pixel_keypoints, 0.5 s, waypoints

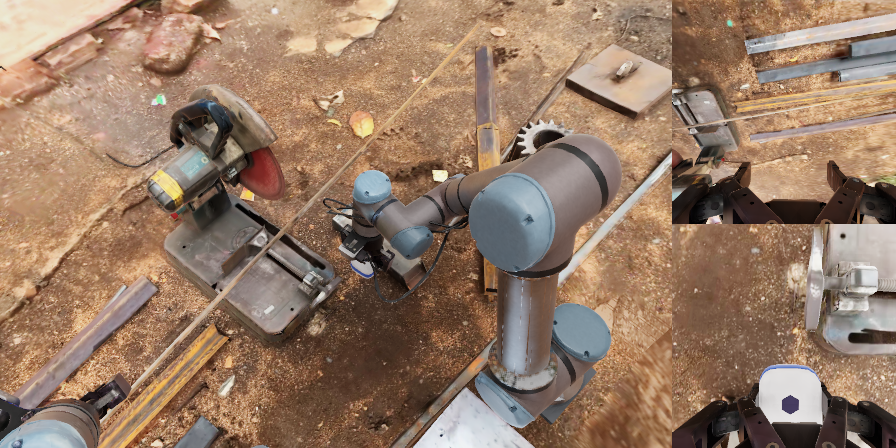R 74 96 1364, 1 56 83, -79 -51 35, 66. L -341 249 712, -35 16 92, -74 56 -37, 88. Camera 1277, 0 -56 -83

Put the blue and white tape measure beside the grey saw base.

R531529512536573516522559506 L229812500199831499278742501
